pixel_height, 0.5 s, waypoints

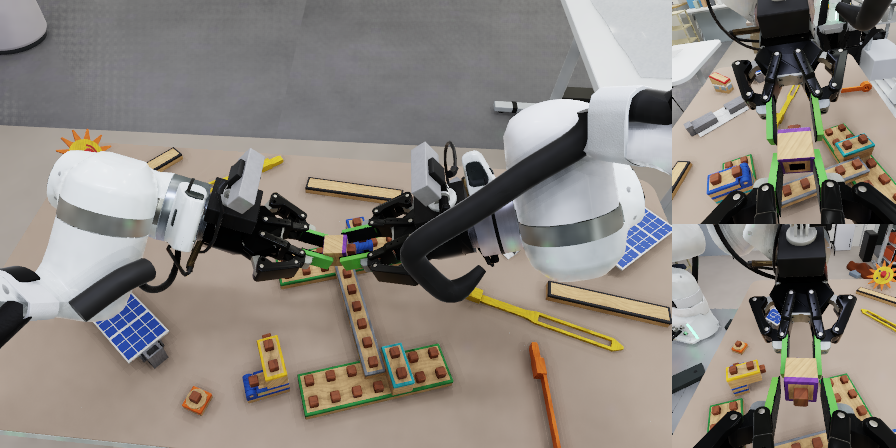R 21 556 413, -91 40 6, 7 0 100, 42. L -18 565 416, 93 36 -6, -7 1 -100, 31. Camera 738, 0 77 64, 100 0 0

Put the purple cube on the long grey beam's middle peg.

R347249178500500500494 L323251172500500500469
